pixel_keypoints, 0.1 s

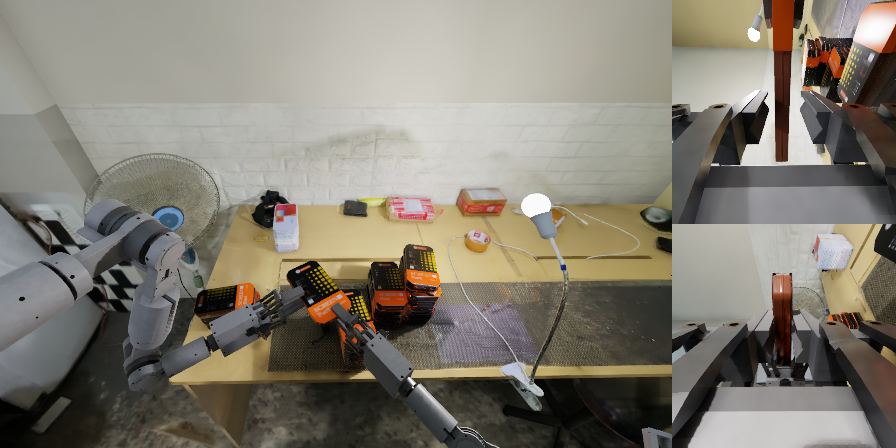R 6 214 694, -63 -50 59, 0 76 65, 15. L -94 186 729, 83 -36 42, 0 77 64, 33. Base. Camera 920, 0 -76 -65

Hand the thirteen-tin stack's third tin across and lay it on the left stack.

R538690500502630507502637493 L419644503465612488464606517 B500500500
